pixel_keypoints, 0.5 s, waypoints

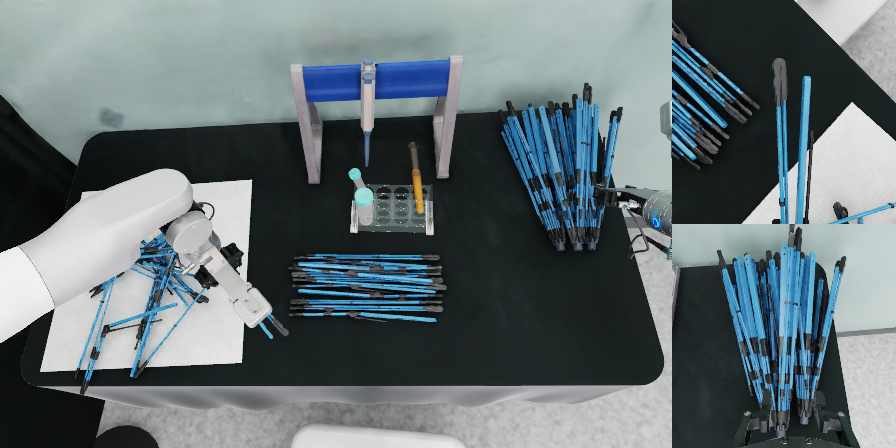R 459 -53 749, 11 -25 96, 99 5 -10, 40. L -196 92 833, 8 41 91, -72 65 -23, 19. Camera 876, -9 -42 -90

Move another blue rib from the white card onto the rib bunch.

R820476500757450500800453500 L478541489484585490487570489
